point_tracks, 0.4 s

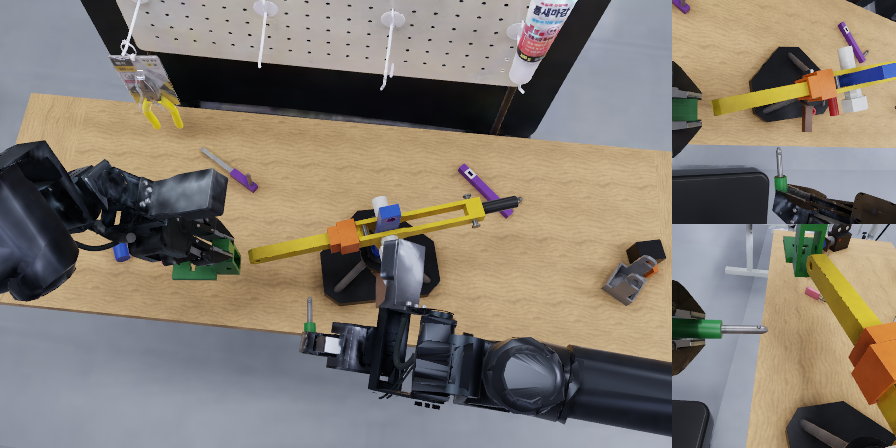R -28 156 878, -62 7 78, 77 24 59, 15. L -151 29 864, 52 30 80, -2 94 -34, 16. Camera 1164, 0 -36 -93
0: (376.7, 351.4, 0.785)
1: (304.0, 342.7, 0.868)
2: (325.2, 346.3, 0.889)
10: (147.8, 217.9, 0.768)
11: (216.6, 260.1, 0.858)
12: (218.7, 233.1, 0.870)

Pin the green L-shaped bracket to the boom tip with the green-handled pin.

0: (360.5, 354.6, 0.782)
1: (289.4, 350.3, 0.864)
2: (301.6, 351.0, 0.877)
10: (155.7, 216.8, 0.768)
11: (224.1, 253.2, 0.861)
12: (225.3, 238.3, 0.868)
